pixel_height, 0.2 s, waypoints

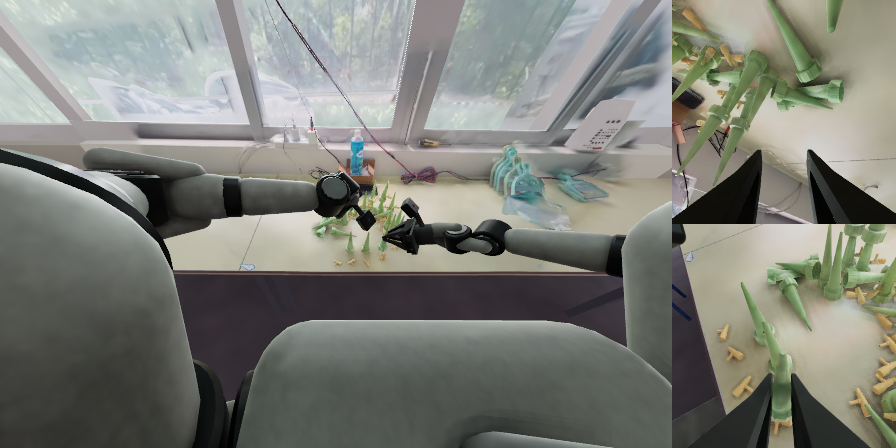R 158 442 380, -80 50 35, 47 14 87, 13. L 4 388 451, -17 85 49, -68 26 -68, 33. Base. Camera 531, 0 71 70, 100 0 0

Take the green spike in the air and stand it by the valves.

R386234083512502498495 L337210132496490500501
